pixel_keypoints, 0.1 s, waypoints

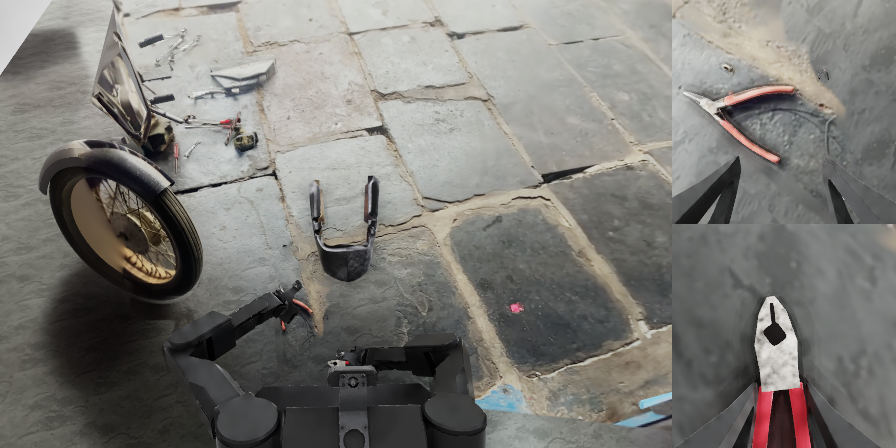R 43 527 1506, -53 37 76, 22 -81 55, 34. L -164 304 1462, 28 25 93, 73 58 -37, 59. Camera 1559, 2 -55 -83

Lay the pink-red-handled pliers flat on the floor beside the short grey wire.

R531702482511711489512702477 L442622500464637499447613501
